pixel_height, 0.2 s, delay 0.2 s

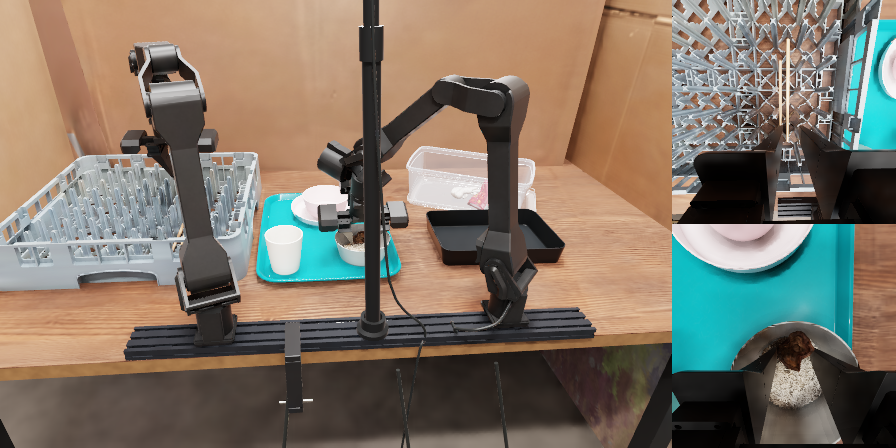R 55 518 884, -3 94 34, 100 -1 9, 34. L -340 381 930, -1 99 16, 100 0 7, 19. Camera 556, 0 48 88, 100 0 0

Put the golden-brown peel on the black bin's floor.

R373214099499502500466 L178172175500500500501
